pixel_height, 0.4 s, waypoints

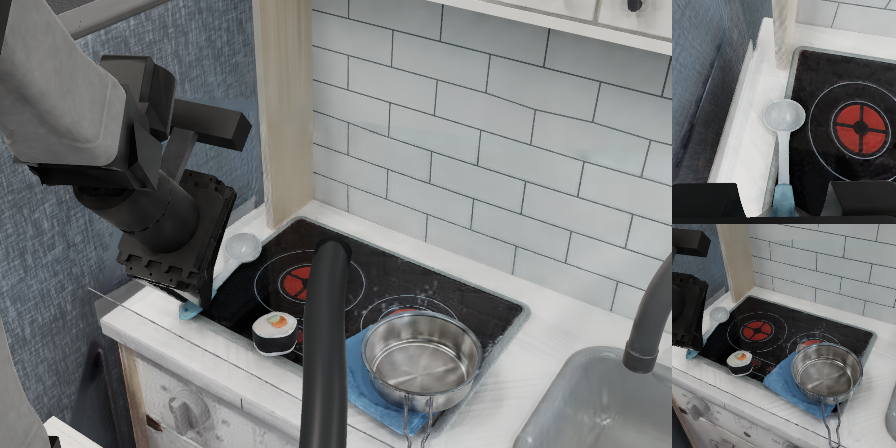R -133 498 597, 25 79 55, 91 -1 -41, 16. Camera 513, 0 57 82, 100 0 0

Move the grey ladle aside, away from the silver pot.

R193298018500500500485
